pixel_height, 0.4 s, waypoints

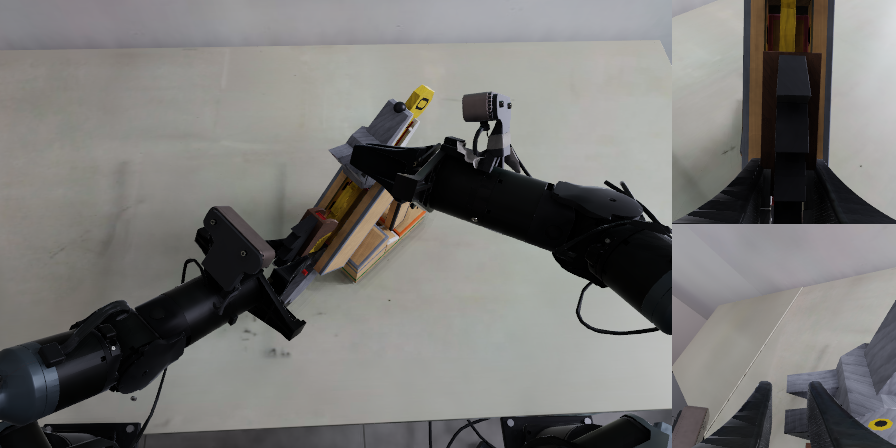R 46 419 282, -85 21 48, 47 69 54, 18. L -43 552 224, 61 50 61, 70 0 -71, 27. Camera 717, 2 90 44, 100 -2 0

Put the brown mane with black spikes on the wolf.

R370154299501499499499 L291255166500499499473
